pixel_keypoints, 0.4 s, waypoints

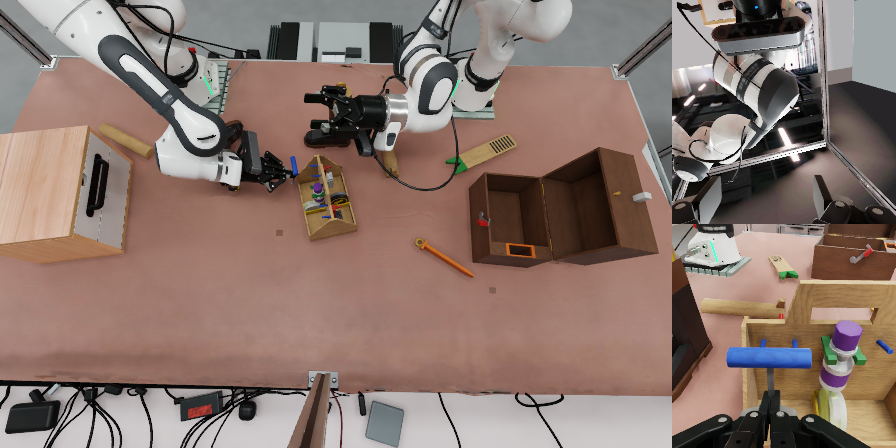R -134 -151 896, 82 2 57, 21 92 -32, 5. L -60 -250 649, -95 9 -30, 22 88 -43, 78. Camera 936, 0 -32 -95

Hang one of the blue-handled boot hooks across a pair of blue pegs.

R429425519466427517466433521 L523334500477354502469310498
